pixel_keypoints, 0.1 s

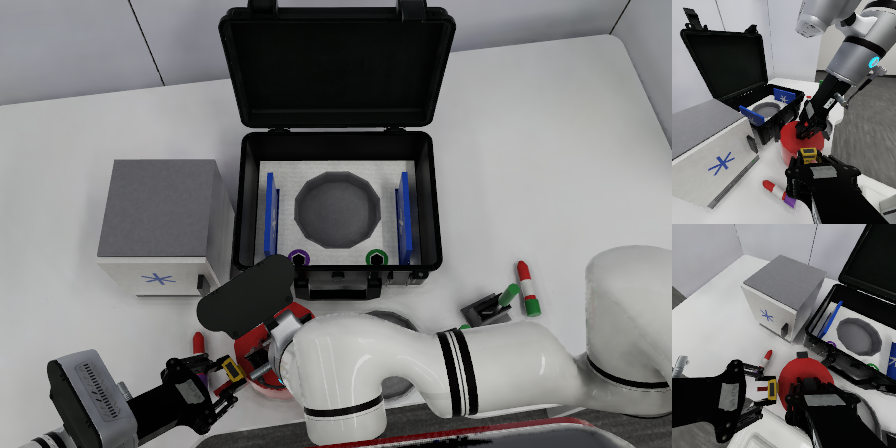R -73 143 733, -24 8 97, 82 -52 24, 28. L -133 183 708, 65 -21 73, 61 72 -33, 29. Camera 827, 0 -42 -91

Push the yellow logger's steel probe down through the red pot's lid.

R458689500434677505448663495 L304796512396739517387719503
